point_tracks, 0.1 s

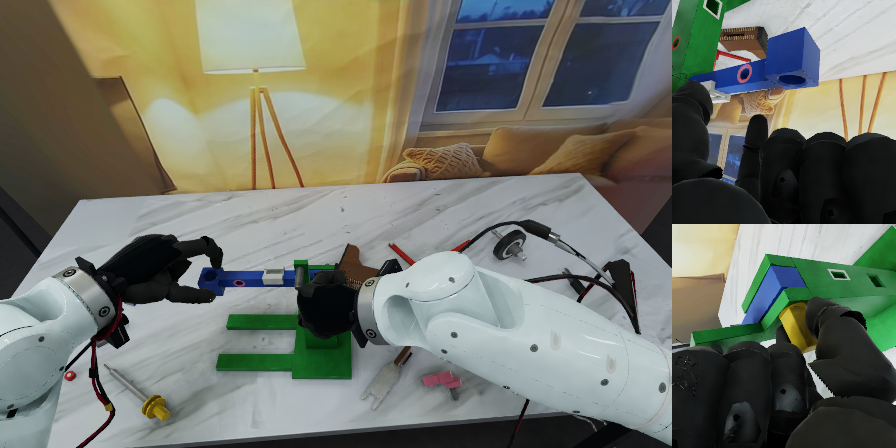R -15 117 575, 0 26 97, 100 7 -2, 17, tips 18 -131 200, 27 -142 194, -1 -111 118, 8 -116 107, 22 -114 97. L -192 86 551, 73 43 53, -1 -77 64, 38, tips -19 131 201, -8 169 194, -10 125 107, -2 127 93, 8 125 80. Camera 704, -2 -72 -70
0: (324.3, 291.4, 0.459)
1: (314.6, 296.7, 0.575)
2: (338.1, 298.5, 0.574)
3: (0.018, -0.131, 0.200)
4: (0.027, -0.142, 0.194)
5: (-0.001, -0.111, 0.118)
6: (0.008, -0.116, 0.107)
7: (0.022, -0.114, 0.097)
10: (127.5, 249.8, 0.487)
11: (213.4, 264.4, 0.569)
12: (205.4, 297.7, 0.532)
13: (-0.019, 0.131, 0.201)
14: (-0.008, 0.169, 0.194)
15: (-0.010, 0.125, 0.107)
16: (-0.002, 0.127, 0.093)
17: (0.008, 0.125, 0.080)

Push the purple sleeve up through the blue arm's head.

0: (324.5, 287.6, 0.457)
1: (311.3, 294.0, 0.573)
2: (342.0, 296.3, 0.572)
3: (0.014, -0.126, 0.203)
4: (0.026, -0.147, 0.199)
10: (116.6, 242.3, 0.491)
11: (198.4, 261.2, 0.581)
12: (191.6, 291.9, 0.544)
14: (-0.008, 0.170, 0.194)
